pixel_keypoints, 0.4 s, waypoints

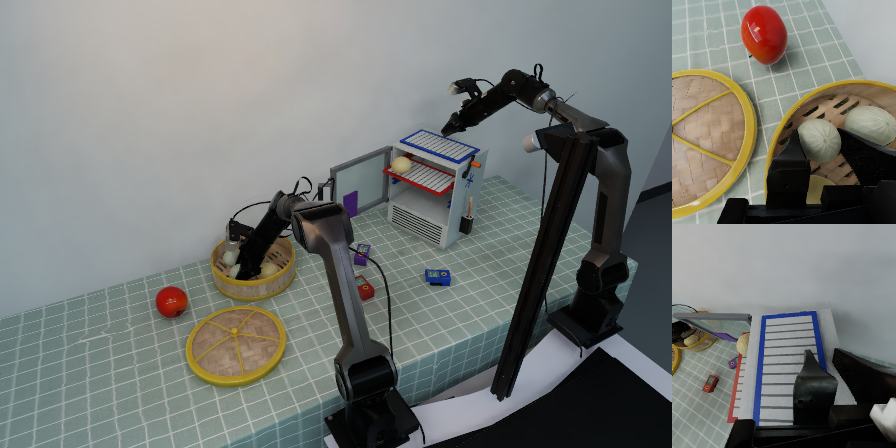R 310 -260 1300, -57 34 75, 68 -33 66, 31. L -244 120 1200, -56 72 40, -16 -57 80, 53. Camera 841, 0 -82 -58

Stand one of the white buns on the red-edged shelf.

R647324499608362498618356502 L429505485405545483405570488
